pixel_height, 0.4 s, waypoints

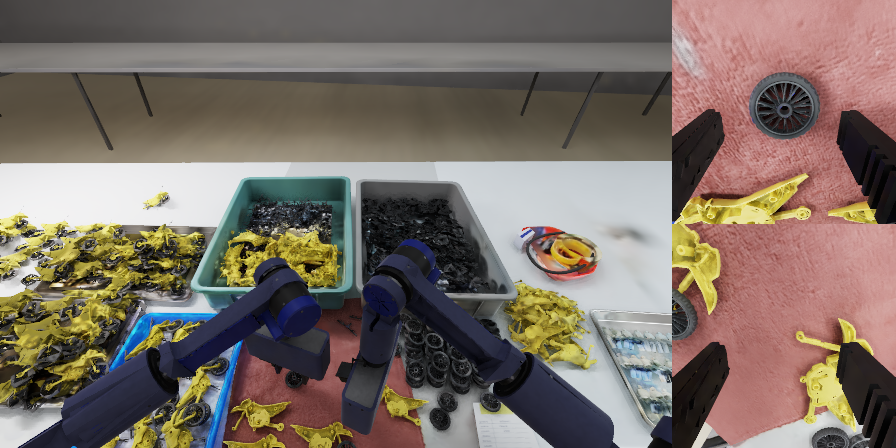R 57 590 241, 0 100 0, 40 0 91, 47. L -84 618 303, 1 100 1, 94 -1 -35, 51. Base. Camera 653, 0 63 78, 100 0 0

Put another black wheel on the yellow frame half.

R376386051500474499499 L292373035500500500499 B500500500
